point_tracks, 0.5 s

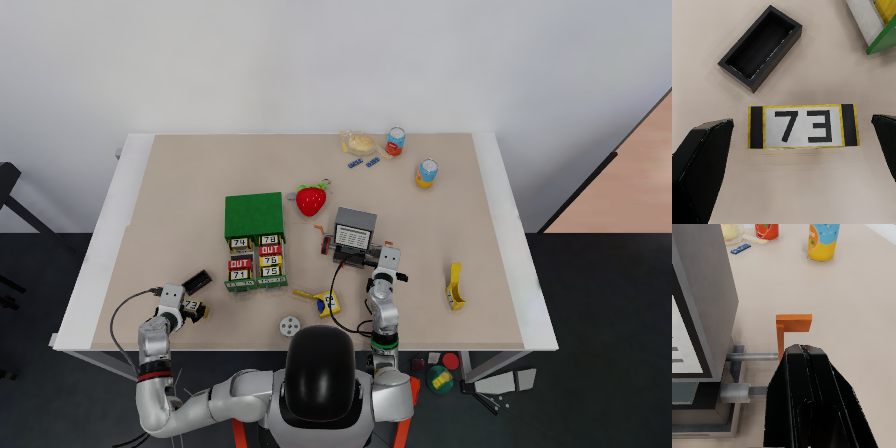R 144 78 1101, 22 -62 75, 97 22 -11, 0. L -392 215 1066, 13 -20 97, 98 17 -10, 78. Camera 1107, 2 -51 -86
0: (382.6, 284.3, 1.010)
1: (384.9, 251.5, 1.102)
2: (392.1, 253.1, 1.100)
10: (164.4, 324.8, 0.950)
11: (206.4, 308.3, 1.062)
12: (171.7, 301.2, 1.071)

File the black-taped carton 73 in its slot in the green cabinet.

10: (168.3, 322.6, 0.966)
11: (209.5, 306.5, 1.078)
12: (174.9, 299.3, 1.087)
